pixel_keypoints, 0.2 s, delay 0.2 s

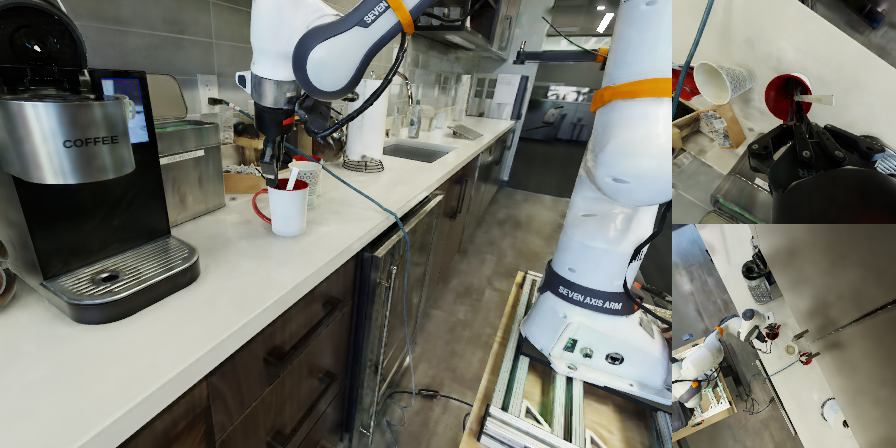R -135 -95 718, -15 76 63, -5 63 -77, 9. Camera 342, 6 -91 -40

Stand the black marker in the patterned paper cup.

R438317474435400470433406479
